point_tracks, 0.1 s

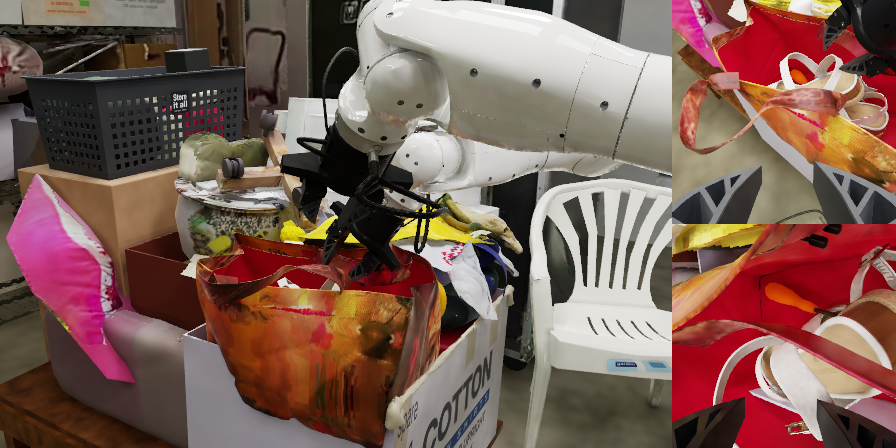R -3 79 1013, -54 71 45, 66 69 -30, 39. L -9 -8 748, -26 54 80, 96 11 25, 39. Camera 764, -1 -96 -29
0: (375.3, 220.1, 0.959)
1: (322.7, 259.1, 1.022)
2: (346.0, 284.3, 1.004)
10: (357.3, 156.1, 0.652)
11: (351.8, 220.0, 0.755)
12: (305.2, 214.7, 0.741)

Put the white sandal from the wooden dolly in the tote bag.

0: (383.4, 210.6, 0.952)
1: (330.0, 250.4, 1.015)
2: (354.0, 276.0, 0.997)
10: (357.1, 156.1, 0.652)
11: (351.9, 220.2, 0.755)
12: (305.0, 214.9, 0.741)
